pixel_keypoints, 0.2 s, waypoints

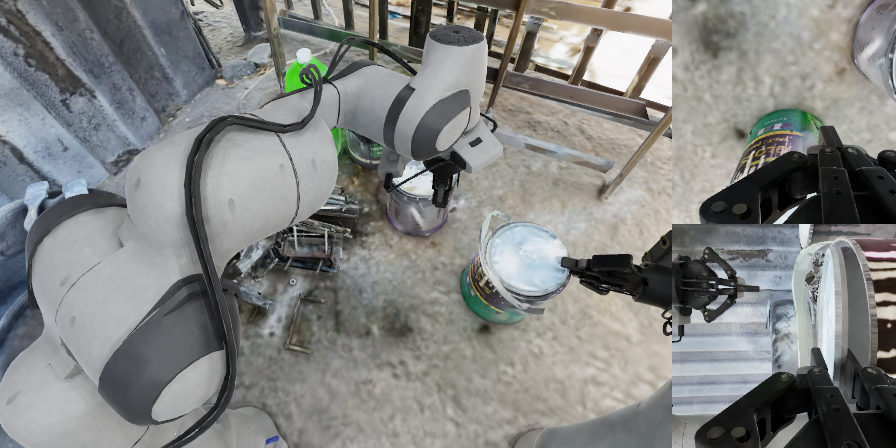R 441 79 747, -91 -22 35, 20 52 83, 17. L 206 -43 770, 15 57 80, 24 -81 53, 0. Camera 935, -12 -50 -86

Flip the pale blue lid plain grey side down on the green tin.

R809588489737555490731571496 L619409493
